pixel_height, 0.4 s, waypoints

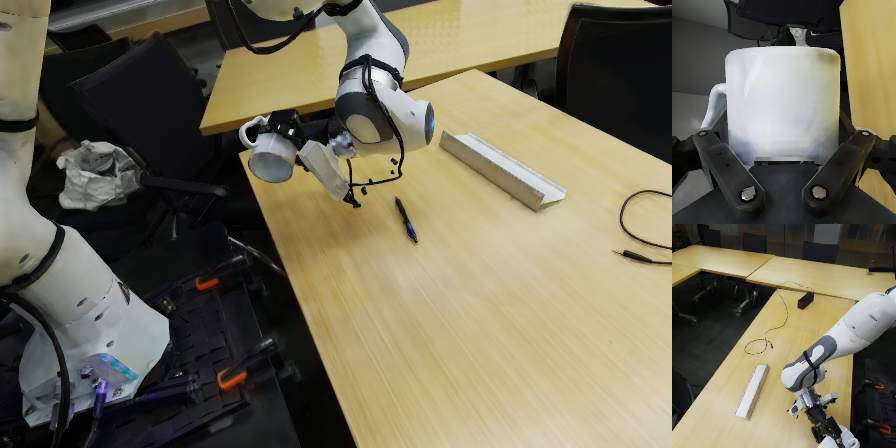R -213 424 742, -89 21 39, 28 95 13, 86. Camera 556, -12 66 74, 98 18 0

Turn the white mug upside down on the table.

R270139123555471483460
